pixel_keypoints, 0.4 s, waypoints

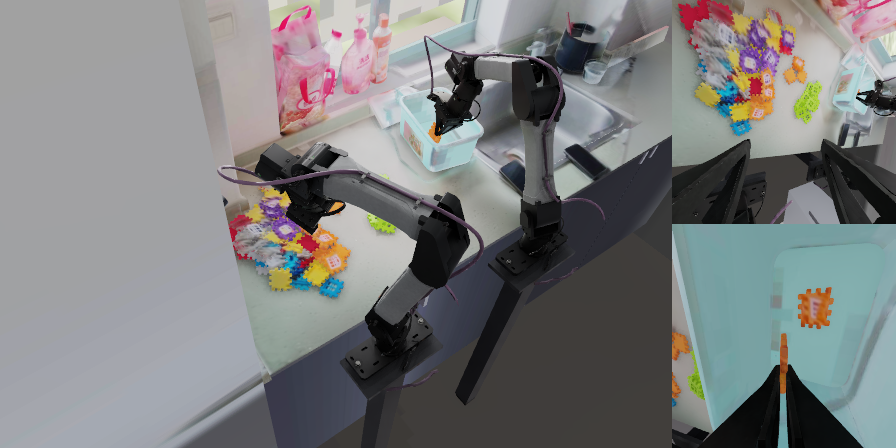R 301 -269 1552, -34 58 74, 85 -15 51, 5. L -32 -42 1121, 11 9 99, 58 -81 1, 71. Camera 1093, 1 -65 -76

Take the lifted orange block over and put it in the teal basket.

R621331518599375520604374516 L472471475496460480457501478
